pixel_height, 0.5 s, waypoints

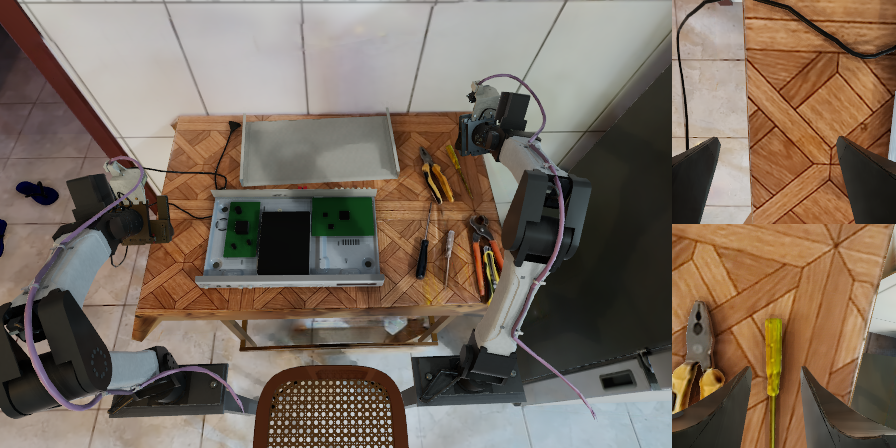R 350 777 662, -18 63 75, 97 -1 25, 36. L -413 778 397, -2 78 62, 100 -1 3, 87. Camera 856, 1 88 47, 100 -1 0

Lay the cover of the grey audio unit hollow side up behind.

R464143077500500500499 L152228084500497494500
